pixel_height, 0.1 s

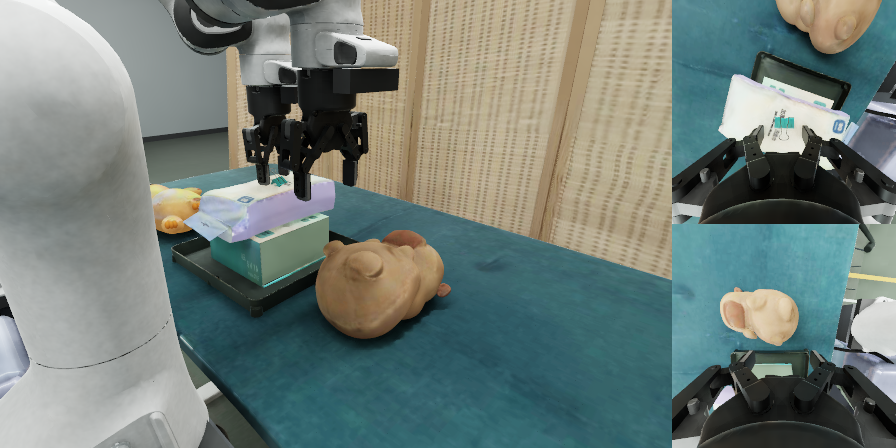R -12 161 524, 0 100 0, -68 0 -73, 85. L -116 188 711, 0 100 1, -41 1 -91, 60. Camera 364, 0 38 92, 100 0 0

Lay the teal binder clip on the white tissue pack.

R328188203500500500501 L274172178499500500499
